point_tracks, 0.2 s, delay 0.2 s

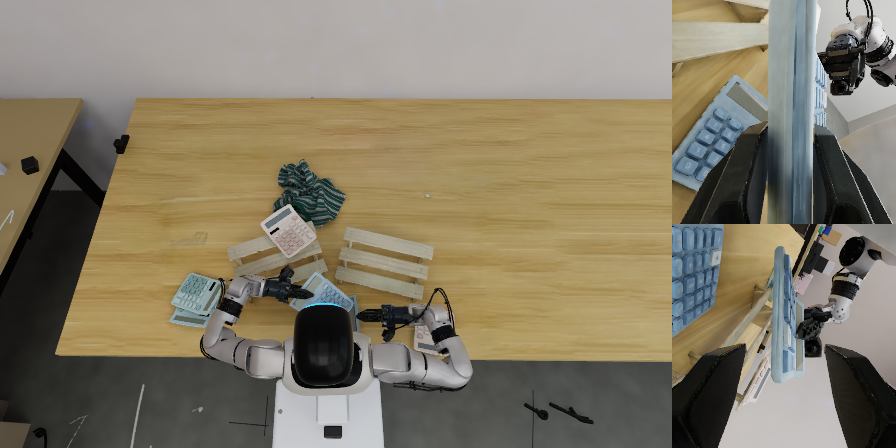R 71 264 1068, -98 5 19, -20 -11 -97, 46. L -77 205 1096, 96 17 21, 17 19 -97, 17. Camera 1192, 0 -51 -86
0: (402.8, 315.2, 1.045)
1: (362.0, 314.0, 1.100)
2: (358.9, 317.0, 1.036)
10: (269.5, 287.9, 1.071)
11: (310.8, 295.8, 1.078)
12: (309.5, 291.1, 1.114)

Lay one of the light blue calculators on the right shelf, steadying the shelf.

0: (390.6, 313.7, 1.059)
1: (350.6, 313.5, 1.111)
2: (347.5, 316.8, 1.046)
10: (269.5, 287.9, 1.071)
11: (310.5, 294.6, 1.086)
12: (309.7, 292.1, 1.105)
